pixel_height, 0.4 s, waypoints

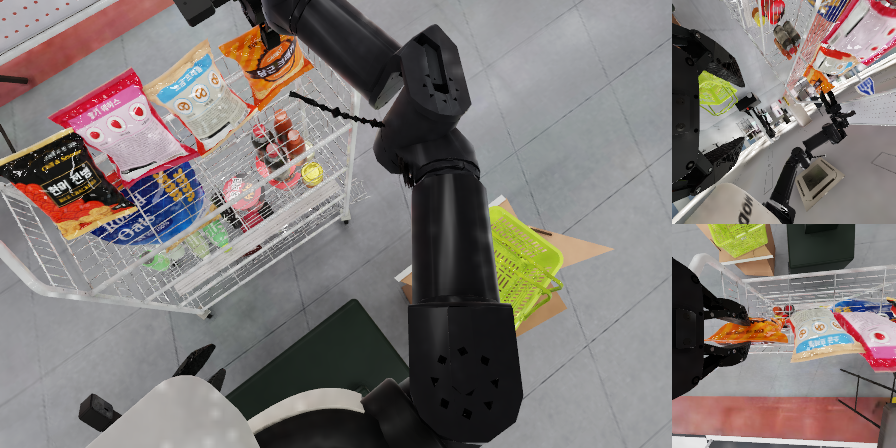R -141 750 542, -10 98 14, -54 -17 82, 33. L -200 822 -45, 64 -4 77, 42 -82 -39, 94. Camera 936, 0 97 22, 100 0 0

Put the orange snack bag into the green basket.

R262032200496500498467
